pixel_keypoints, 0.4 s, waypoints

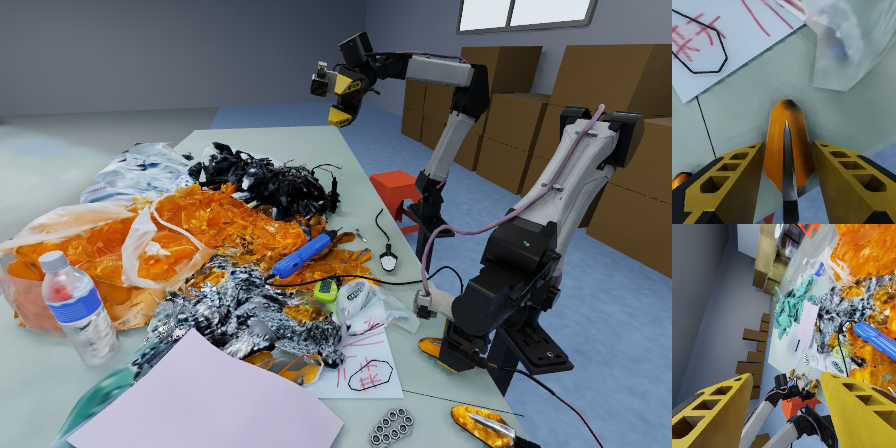R 1 -267 707, -44 64 -63, -20 61 77, 68. L 203 229 576, -31 75 59, 42 -44 79, 48. Camera 503, -1 -87 -49

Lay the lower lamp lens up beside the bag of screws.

R521294500505294496497350504 L648626497612654518605715477
